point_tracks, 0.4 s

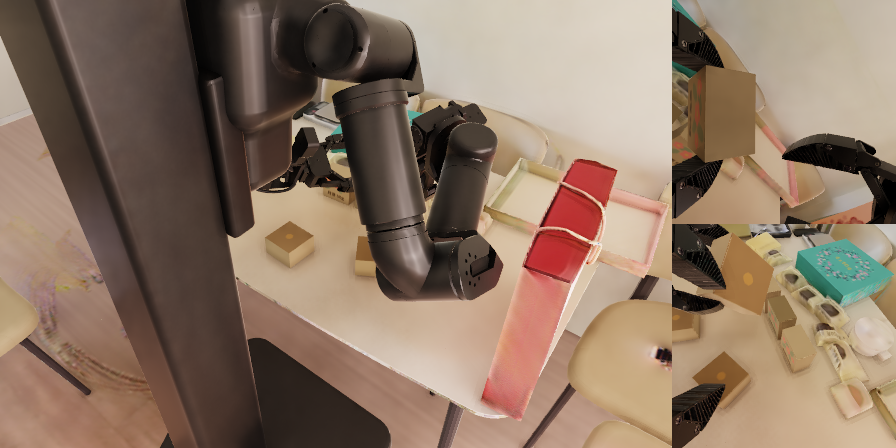R 144 -100 1128, -13 30 95, 51 84 -19, 99. L 70 -148 1209, 90 -14 41, 29 89 -34, 86. Camera 905, 0 -76 -65
0: (417.3, 154.9, 1.014)
1: (387.5, 155.8, 1.139)
2: (416.6, 200.9, 1.116)
10: (318.8, 165.5, 1.160)
11: (373.0, 180.1, 1.191)
12: (358.7, 141.6, 1.227)

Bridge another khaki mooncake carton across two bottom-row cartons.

0: (406.3, 174.1, 1.020)
1: (379.8, 179.0, 1.147)
2: (417.2, 216.9, 1.118)
10: (316.7, 139.0, 1.182)
11: (368.5, 157.9, 1.214)
12: (354.8, 125.9, 1.264)
